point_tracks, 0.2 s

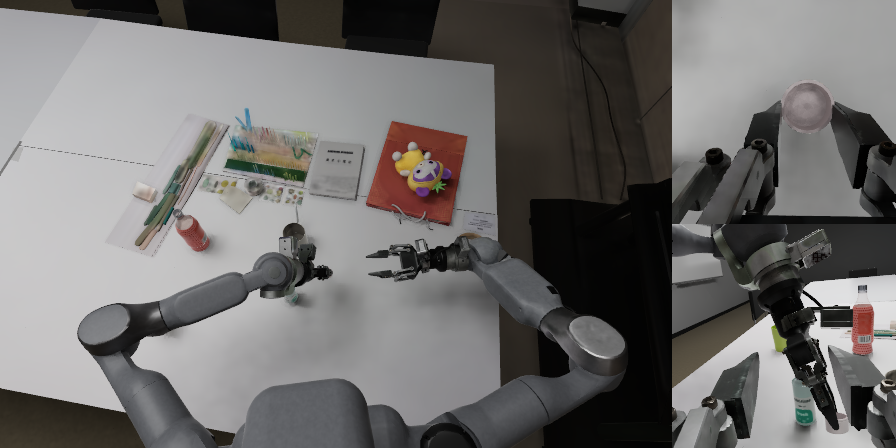R 93 108 1063, -100 9 -3, -9 -88 46, 47. L -30 146 1210, 39 10 91, 92 -7 -39, 30. Camera 1238, -2 -46 -89
0: (416.8, 261.0, 1.067)
1: (373.2, 277.2, 1.048)
2: (369.8, 253.5, 1.079)
10: (307.7, 273.1, 1.101)
11: (333.7, 272.6, 1.201)
12: (318.5, 273.0, 1.220)

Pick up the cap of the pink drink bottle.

0: (416.8, 261.1, 1.067)
1: (373.2, 277.4, 1.048)
2: (369.8, 253.4, 1.079)
10: (301.0, 274.4, 1.086)
11: (331.1, 272.1, 1.178)
12: (320.1, 273.4, 1.197)
